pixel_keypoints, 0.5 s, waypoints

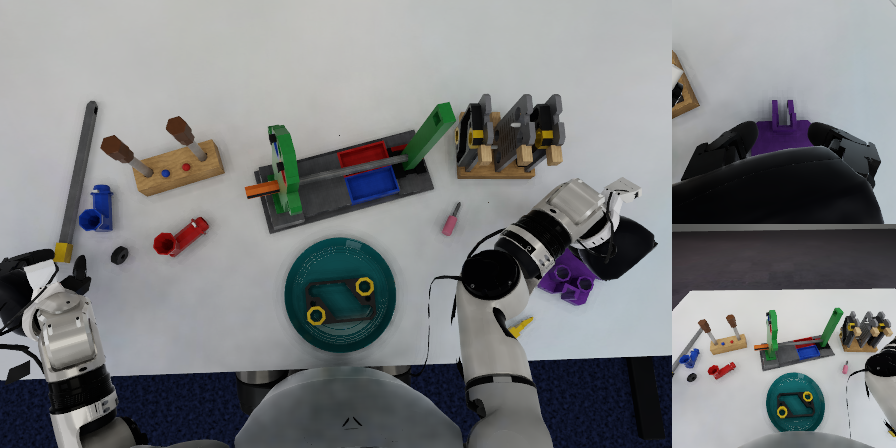R 412 0 652, 31 -28 91, 87 47 -15, 49, tips -14 52 126, -16 111 124, -48 41 56. L -411 54 633, 4 -49 87, -98 -20 -6, 35, tips 10 55 124, 11 98 131, 47 35 55. Camera 692, 1 -20 -98

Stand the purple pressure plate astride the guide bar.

R788539500743486500783515501t500500500i500500500 L154635523194561527233564522t500501500
